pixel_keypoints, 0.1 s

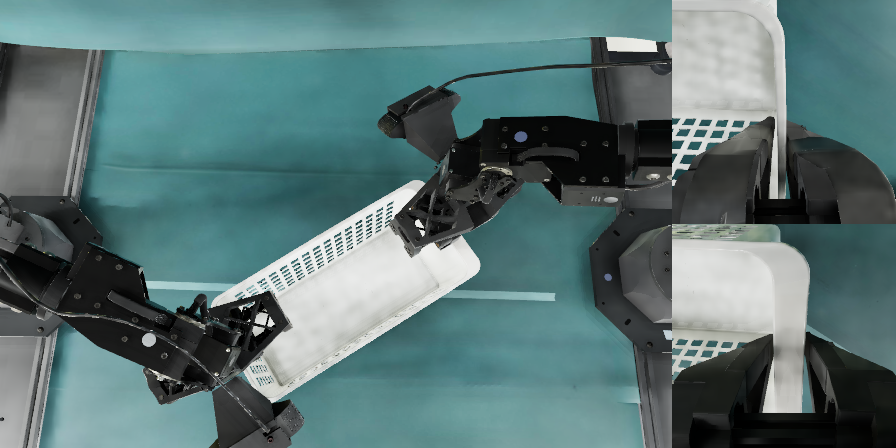R 132 3 674, -7 33 94, 85 -48 23, 17. L -115 144 642, 6 23 97, -85 53 -7, 2. Camera 805, -1 -29 -96

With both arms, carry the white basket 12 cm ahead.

R635418501599484504611472498 L376648501398662501411651500
